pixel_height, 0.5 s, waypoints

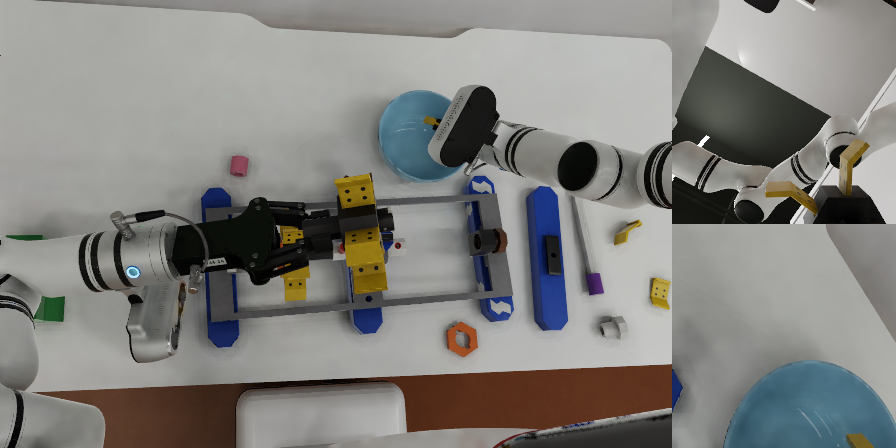R 294 781 345, -17 86 49, 38 -40 83, 4. L 73 535 121, 95 -29 11, 4 49 87, 22. Camera 892, 16 96 23, 99 -17 0

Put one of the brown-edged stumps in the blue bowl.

R428135059499500500496 L317232358500500500478
